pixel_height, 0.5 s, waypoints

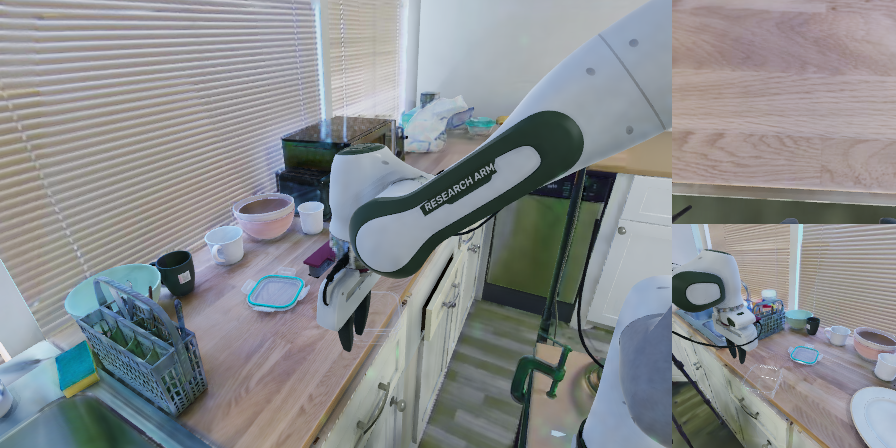R 5 482 493, -6 100 -4, 47 6 88, 43. Camera 813, -3 46 89, 100 5 0

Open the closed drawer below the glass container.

R403359313475516518494
